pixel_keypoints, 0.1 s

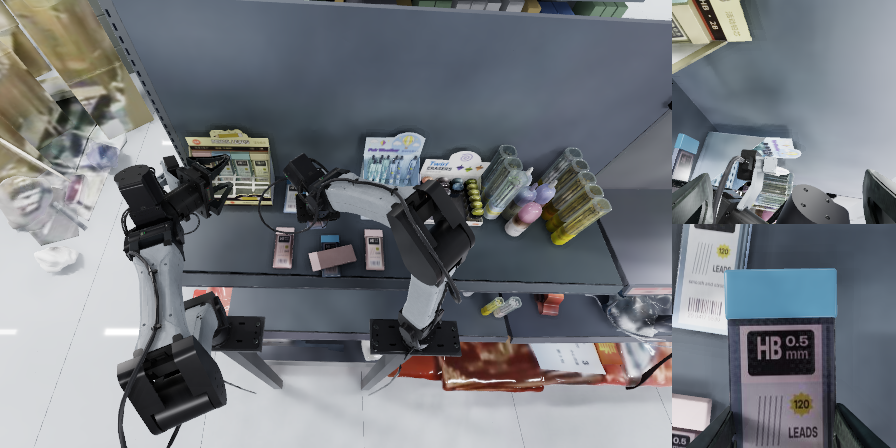R -55 -31 912, -15 12 98, 99 -8 16, 47. L -238 -108 745, 55 -58 60, 14 -64 -75, 75. Camera 844, 3 -50 -87

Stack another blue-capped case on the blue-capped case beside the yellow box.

R476457515466467520488469510 L344471500387397497392450503
